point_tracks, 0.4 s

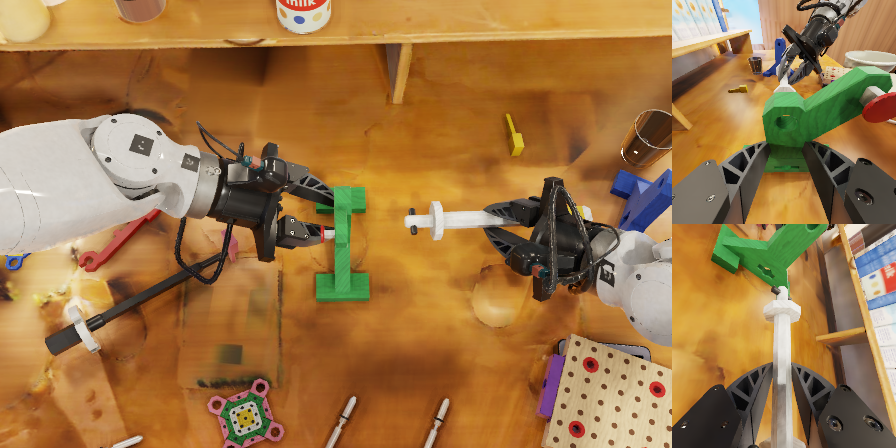R 208 -6 782, -52 -28 80, -2 -94 -34, 20. L -4 -9 766, 86 20 48, 2 91 -41, 44. Camera 784, 0 -42 -91
0: (577.5, 249.0, 0.686)
1: (497.6, 234.2, 0.789)
2: (499.7, 204.9, 0.776)
10: (244.2, 196.3, 0.709)
11: (333.4, 240.6, 0.753)
12: (332.6, 194.6, 0.779)

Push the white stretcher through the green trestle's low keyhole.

0: (556.8, 254.0, 0.699)
1: (481.3, 231.6, 0.799)
2: (482.2, 217.2, 0.792)
10: (244.3, 196.2, 0.709)
11: (333.2, 224.5, 0.762)
12: (332.9, 210.0, 0.770)
